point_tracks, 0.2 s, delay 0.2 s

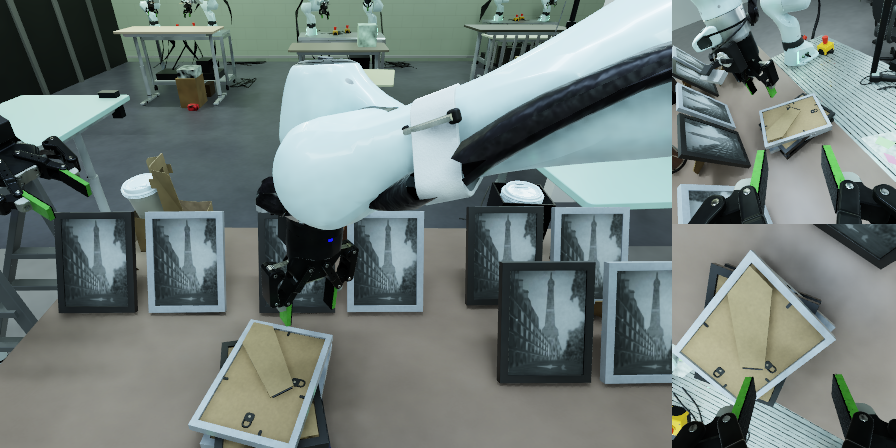R -41 128 575, -10 86 50, 83 -21 52, 72. L -366 -34 522, 86 50 -8, -42 61 -68, 53. Camera 565, 0 -84 -54
0: (314.0, 242.4, 0.516)
1: (280.6, 320.4, 0.551)
2: (334.0, 300.6, 0.599)
10: (-5.3, 155.6, 0.532)
11: (39.9, 214.5, 0.498)
12: (87.8, 184.0, 0.547)

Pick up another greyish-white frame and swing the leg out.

0: (253.2, 261.5, 0.503)
1: (231.6, 337.3, 0.550)
2: (292.1, 315.3, 0.586)
10: (-5.2, 155.6, 0.532)
11: (40.0, 214.3, 0.498)
12: (87.8, 184.0, 0.547)
